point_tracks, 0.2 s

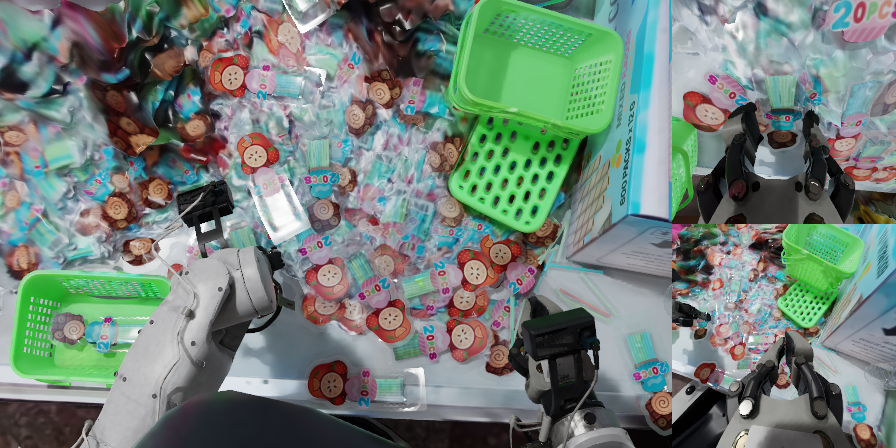R 226 95 938, -21 -78 59, 97 -22 5, 0. L -120 56 1121, 1 -8 100, 94 -33 -3, 57. Camera 1129, 0 -21 -98
0: (568.9, 398.6, 0.867)
1: (521.6, 307.0, 0.937)
2: (538.0, 303.1, 0.938)
10: (239.0, 276.5, 1.002)
11: (275.8, 255.0, 1.120)
12: (223.8, 272.9, 1.122)

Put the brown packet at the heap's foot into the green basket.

10: (239.4, 275.7, 1.003)
11: (265.6, 257.4, 1.122)
12: (234.8, 268.0, 1.124)
